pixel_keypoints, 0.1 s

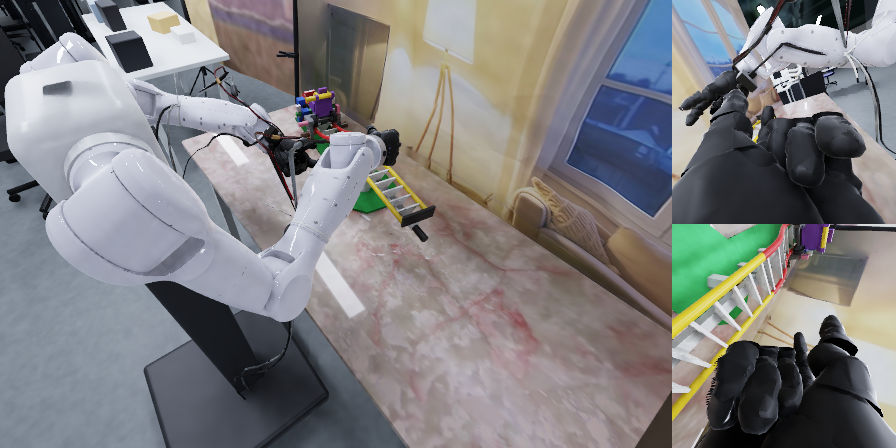R 114 -256 883, -20 -79 58, -75 -27 -61, 25, tips -15 -133 179, -12 -170 182, -18 -134 104, -4 -136 98, 14 -135 95. L -52 -187 855, 84 -22 -49, 30 95 9, 27, tips 9 135 195, 10 172 183, 1 131 108, 14 131 99, 30 132 94. Camera 773, 0 -66 -75

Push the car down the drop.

done
